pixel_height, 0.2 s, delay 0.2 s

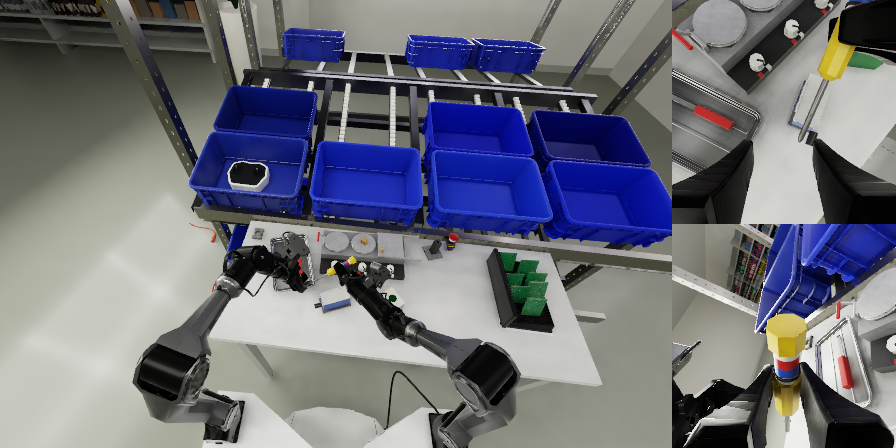R 32 747 421, -60 10 80, 43 88 21, 20. L -79 761 401, 44 86 27, 61 -6 -79, 49. Camera 953, 2 79 62, 100 -3 0

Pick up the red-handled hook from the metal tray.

R363262220510511470480 L295271156493461514501
